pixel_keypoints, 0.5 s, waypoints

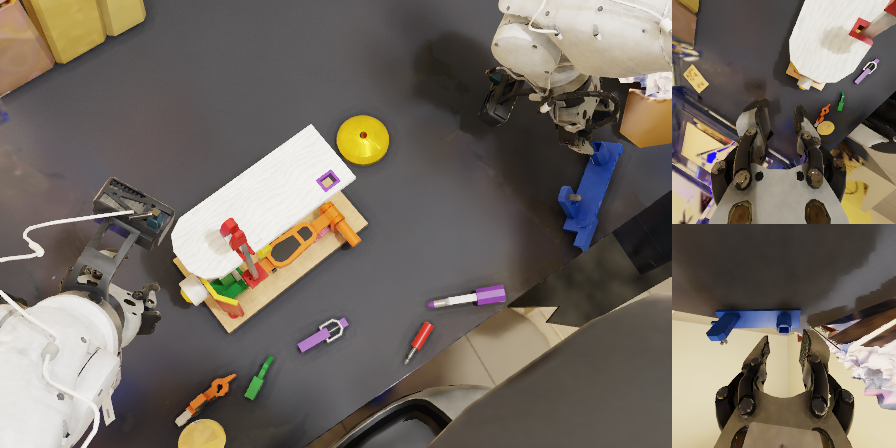R 352 -122 1006, 49 43 75, 41 -88 24, 43. L -220 64 782, 1 -20 98, 88 46 9, 30. Camera 1001, 0 -27 -96

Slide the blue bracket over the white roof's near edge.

R732294501745399500761338501 L223689534283628528232620528
